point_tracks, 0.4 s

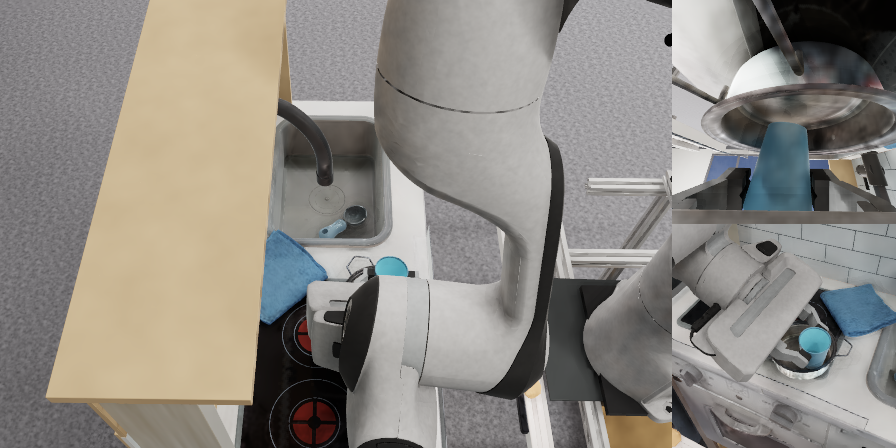R 69 69 821, 7 -50 87, -100 -5 5, 41. Camera 783, 0 -55 -84
0: (391.1, 340.9, 0.717)
1: (414.9, 280.2, 0.820)
2: (366.5, 277.4, 0.823)

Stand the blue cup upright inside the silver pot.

0: (389.2, 341.8, 0.722)
1: (410.7, 281.1, 0.824)
2: (365.6, 278.4, 0.826)
